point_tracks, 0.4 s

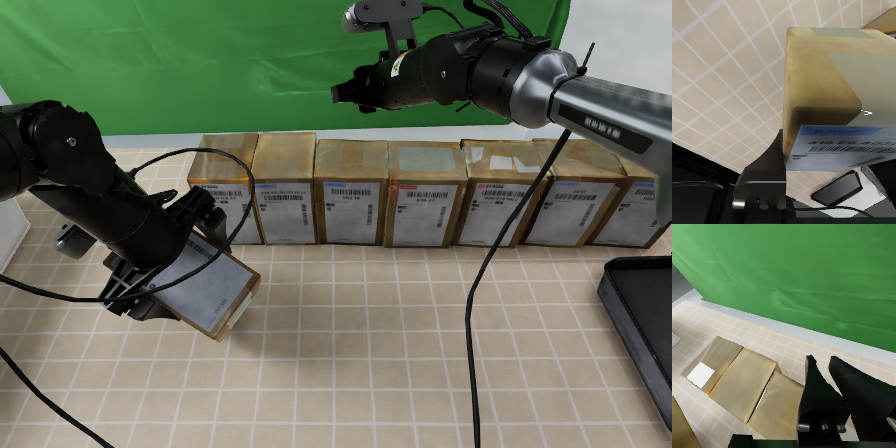R 39 -182 574, -36 -17 92, 92 -25 31, 23. L -159 60 475, 25 53 81, 52 -77 35, 82. Camera 519, -2 -67 -75
0: (410.4, 78.4, 0.464)
1: (350.7, 93.7, 0.568)
2: (378.7, 89.0, 0.581)
10: (126.5, 219.7, 0.378)
11: (223.2, 241.7, 0.493)
12: (165.2, 315.7, 0.457)

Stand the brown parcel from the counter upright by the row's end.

0: (410.1, 78.5, 0.464)
1: (350.9, 93.8, 0.568)
2: (378.3, 89.2, 0.581)
10: (55.7, 216.6, 0.395)
11: (150.9, 221.1, 0.517)
12: (89.2, 253.1, 0.509)
